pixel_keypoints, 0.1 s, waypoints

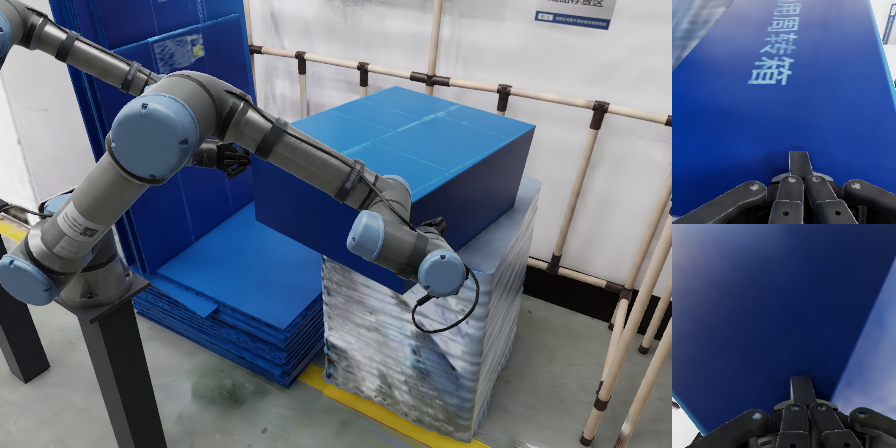R 166 16 1186, -1 -21 98, -82 57 11, 0. L -207 -174 1499, 95 7 31, 22 -85 -48, 0. Camera 1463, 1 -84 -54

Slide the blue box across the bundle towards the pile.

R578536498574509497564519498 L378392502423396501422406501
